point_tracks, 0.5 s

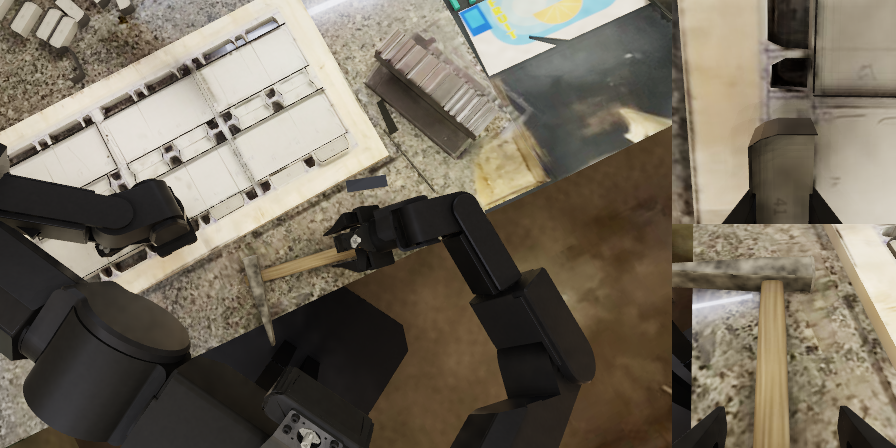R -2 43 777, -77 27 57, -27 -96 9, 52. L -292 15 804, -20 22 95, -49 -87 10, 22. Camera 864, 0 -11 -99
0: (393.4, 230.7, 0.709)
1: (340.1, 269.1, 0.774)
2: (329.0, 229.0, 0.781)
10: (161.3, 216.1, 0.689)
11: (167.4, 222.0, 0.806)
12: (178.0, 242.4, 0.801)

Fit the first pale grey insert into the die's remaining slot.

0: (395.3, 231.3, 0.707)
1: (342.4, 269.8, 0.774)
2: (331.1, 229.6, 0.781)
10: (166.1, 213.8, 0.700)
11: (173.4, 221.8, 0.817)
12: (181.3, 236.7, 0.814)
